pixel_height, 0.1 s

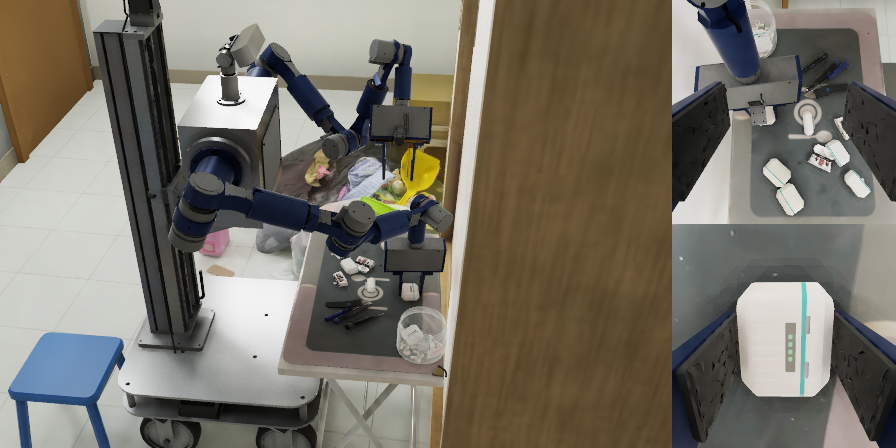R 199 1259 1531, -1 99 15, 100 1 0, 46. L 155 945 1598, -6 82 -57, -99 1 11, 63. Camera 1279, 0 56 83, 100 0 0

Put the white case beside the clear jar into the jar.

R410287028500500500454 L398176332500500500501
